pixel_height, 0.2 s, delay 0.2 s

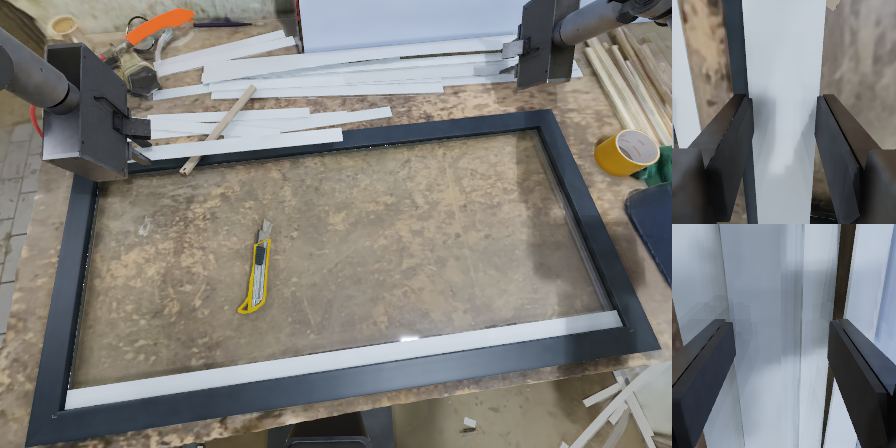R 380 488 554, -5 83 55, -7 -56 83, 36. L -327 440 286, -2 98 18, 12 18 -98, 23. Camera 525, 1 94 33, 100 -1 0

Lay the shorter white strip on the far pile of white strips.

R512054060500500500499 L201115090526504502489
